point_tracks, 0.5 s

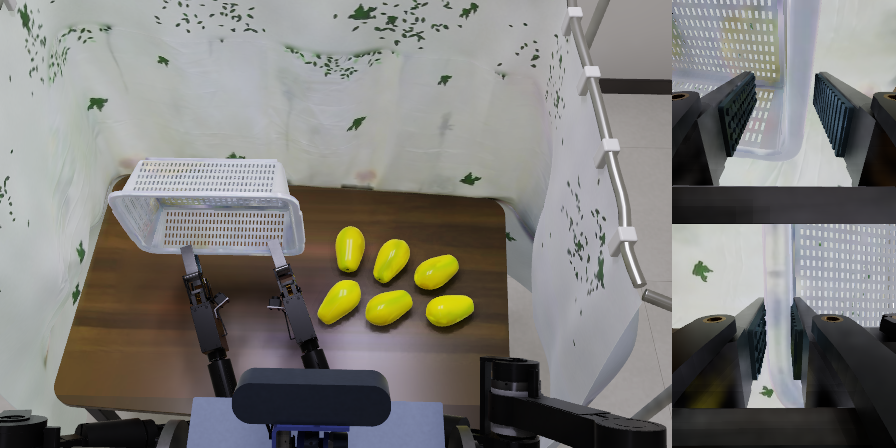R -125 51 1430, -34 -90 26, -2 -27 -96, 13. L -300 65 1422, -30 -92 25, 1 26 97, 40. Camera 1434, 0 -53 -85
0: (294.4, 302.9, 1.399)
1: (276.4, 250.6, 1.446)
2: (274.8, 246.8, 1.414)
10: (205.1, 311.1, 1.392)
11: (193.2, 258.7, 1.451)
12: (187.0, 252.3, 1.393)

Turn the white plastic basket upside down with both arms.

0: (293.4, 302.7, 1.396)
1: (274.9, 249.6, 1.437)
2: (274.0, 247.3, 1.418)
10: (208.3, 318.9, 1.319)
11: (192.0, 275.6, 1.404)
12: (176.8, 265.6, 1.349)
